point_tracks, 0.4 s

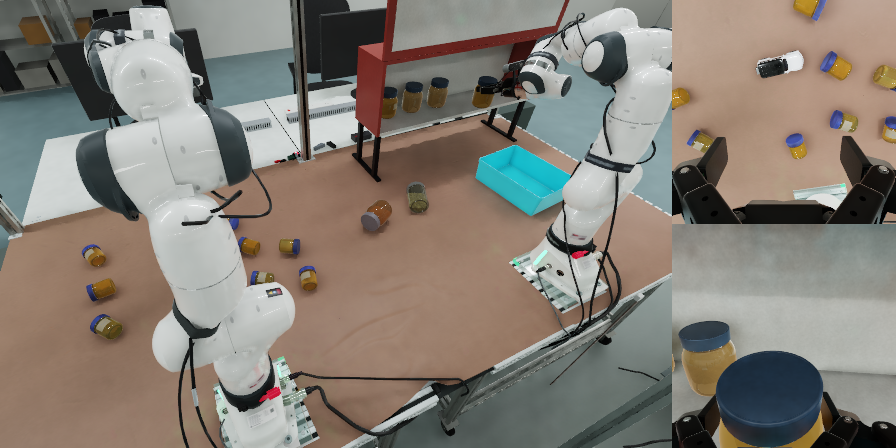R 638 -590 1509, -47 -33 82, 87 -35 36, 85. L -423 -193 974, -5 77 63, 98 -9 19, 88. Camera 950, 1 -73 -69
0: (508.4, 87.4, 1.411)
1: (475.3, 89.5, 1.491)
2: (492.7, 84.5, 1.528)
10: (173.3, 112.5, 0.898)
11: (204.2, 153.6, 0.984)
12: (163.0, 155.6, 0.964)

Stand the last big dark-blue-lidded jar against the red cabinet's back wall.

0: (487.1, 81.2, 1.494)
1: (460.1, 82.7, 1.581)
2: (470.5, 80.2, 1.604)
